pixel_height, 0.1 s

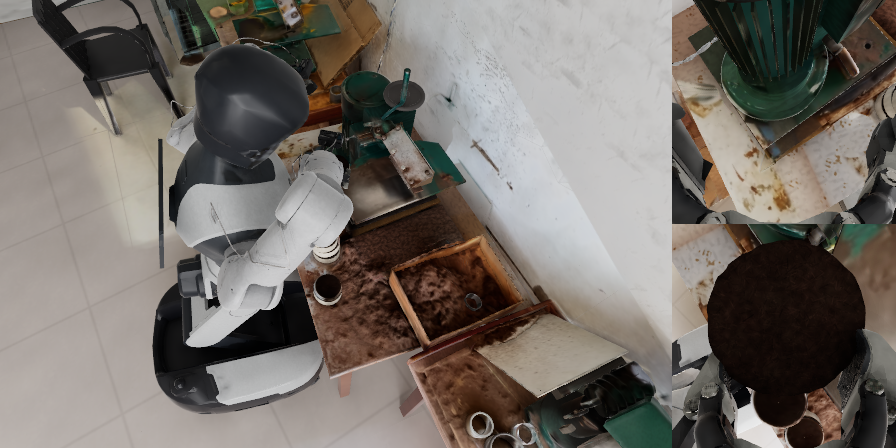R -13 1016 794, 12 79 60, 98 1 -21, 83. L -90 1011 1094, 80 58 -16, -20 1 -98, 120. Camera 1317, 0 85 52, 100 1 0

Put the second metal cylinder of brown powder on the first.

R322171305501477499460
